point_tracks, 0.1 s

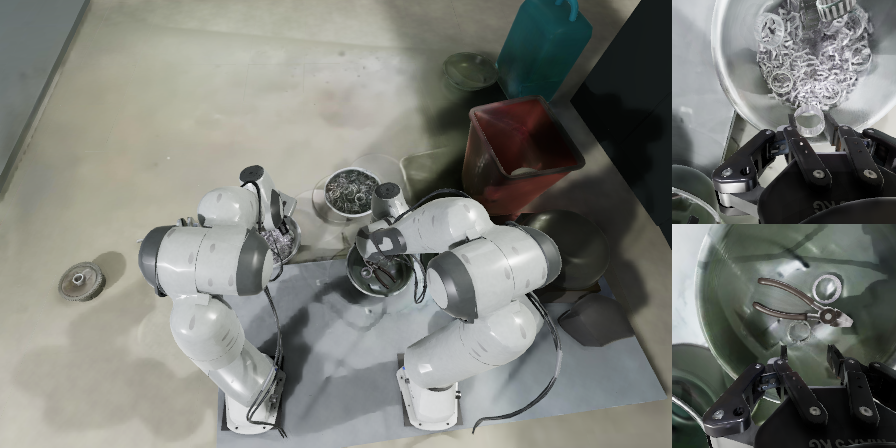R 166 99 1256, 8 55 83, -84 -40 35, 49. L -186 15 1285, 12 44 89, -47 -76 44, 36. Camera 1217, 0 -50 -87
0: (385.4, 234.2, 1.156)
1: (393.4, 257.1, 1.244)
2: (375.5, 248.4, 1.268)
10: (274.1, 212.3, 1.178)
11: (280.0, 222.3, 1.298)
12: (286.5, 234.5, 1.273)

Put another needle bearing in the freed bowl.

0: (385.5, 231.4, 1.141)
1: (393.6, 254.7, 1.228)
2: (375.5, 246.1, 1.252)
10: (274.0, 212.3, 1.179)
11: (282.0, 226.2, 1.290)
12: (284.4, 230.5, 1.281)
